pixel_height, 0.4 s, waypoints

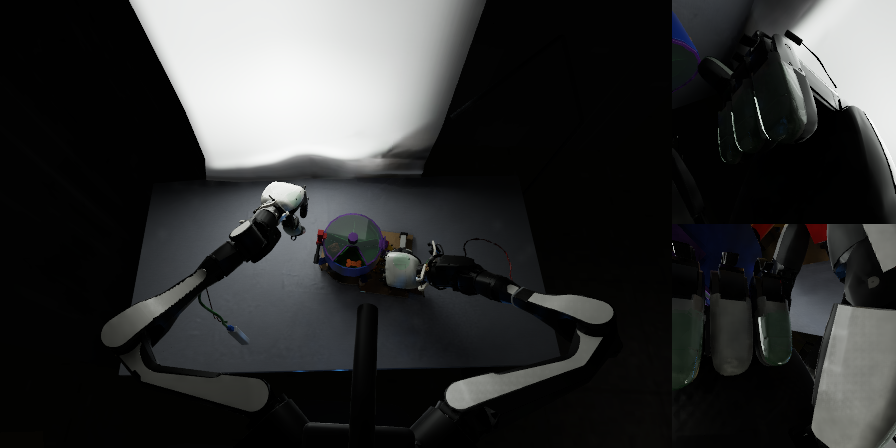R 183 1139 388, -1 99 -11, 99 -1 -15, 20, tips 44 93 64, 48 51 72, 19 76 -1, 32 72 -13, 47 73 -29. L -91 1004 474, 54 84 -7, 13 0 99, 24, tips 14 -96 66, 20 -48 72, 9 -76 -4, 27 -74 -14, 44 -77 -30. Camera 1209, 0 91 42, 100 0 0

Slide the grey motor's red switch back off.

R402270069500500500480t500497499i500502499 L302222205500500500504t500501500i500499500l500500500
